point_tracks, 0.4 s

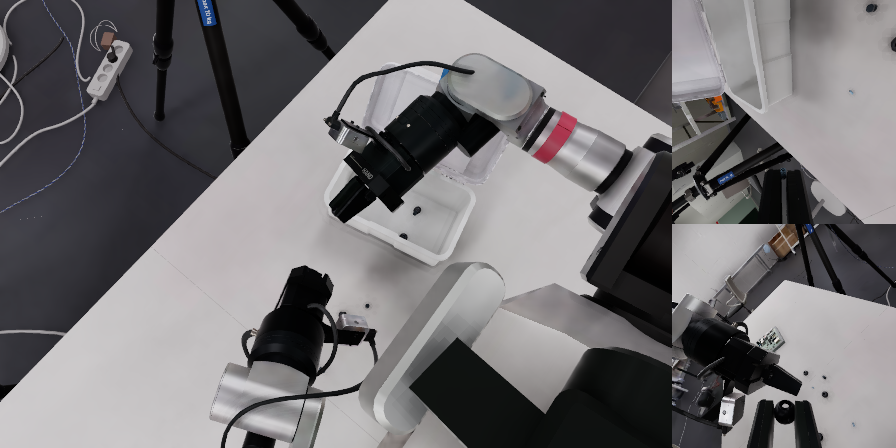R 10 -20 707, -74 67 10, -33 -49 80, 14. L -45 85 767, 13 -51 85, -36 78 52, 3. Camera 940, 0 -31 -95
0: (405.2, 152.9, 0.695)
1: (346.9, 215.7, 0.693)
2: (338.7, 204.5, 0.721)
10: (290.7, 332.0, 0.665)
11: (304.6, 283.9, 0.773)
12: (309.4, 273.3, 0.761)

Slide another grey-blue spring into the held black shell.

0: (405.3, 153.0, 0.695)
1: (345.2, 213.4, 0.699)
2: (340.4, 206.8, 0.715)
10: (287.6, 308.8, 0.634)
11: (300.9, 246.1, 0.726)
12: (309.1, 239.5, 0.714)
